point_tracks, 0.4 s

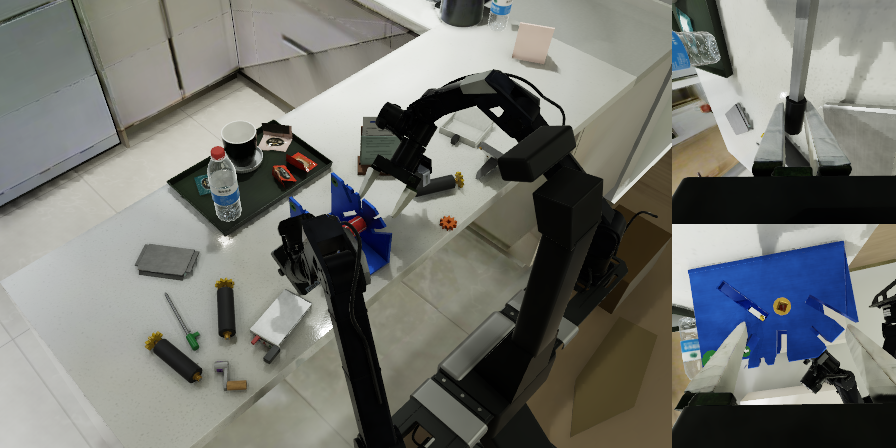R 94 -45 1420, -49 86 14, 64 46 -62, 98. L -105 96 1344, -32 11 94, 57 81 10, 18. Camera 1148, 0 -66 -75
0: (404.6, 157.4, 1.403)
1: (360.5, 192.9, 1.456)
2: (396.1, 216.1, 1.384)
10: (302.3, 266.4, 1.231)
11: (292.1, 276.4, 1.346)
12: (281.7, 261.8, 1.342)

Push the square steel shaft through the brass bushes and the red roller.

0: (404.6, 157.4, 1.403)
1: (360.3, 192.7, 1.457)
2: (396.2, 216.1, 1.384)
10: (307.5, 263.1, 1.237)
11: (295.0, 270.3, 1.351)
12: (288.9, 261.7, 1.348)
